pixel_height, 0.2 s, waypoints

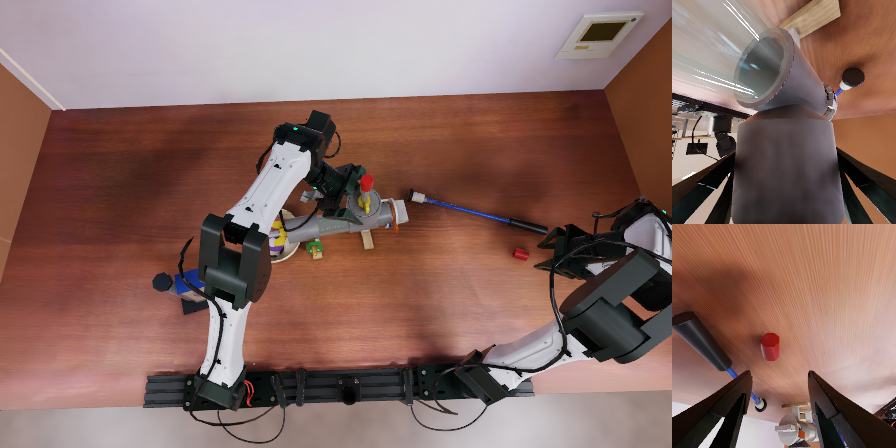R 455 836 234, -37 92 13, -34 0 -94, 48. L 51 760 324, 72 64 -28, 36 -1 93, 74. Camera 903, -1 94 35, 100 1 0

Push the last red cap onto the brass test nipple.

R542253058501503503499 L358213116498501511489
